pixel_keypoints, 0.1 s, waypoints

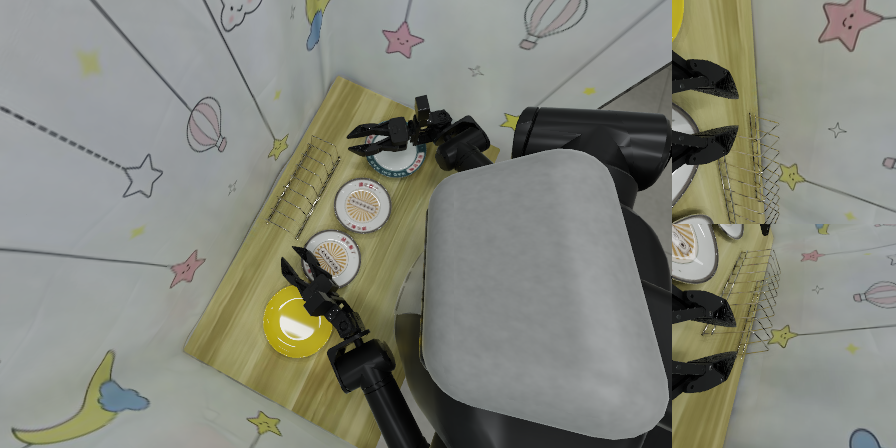R 45 -242 839, -98 13 14, -9 -96 26, 34. L -129 85 785, -65 -63 42, 70 -72 -1, 37. Camera 862, 0 -19 -98

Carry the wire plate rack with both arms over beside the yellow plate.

R555373505516391507515373502 L483585517467527505454540504
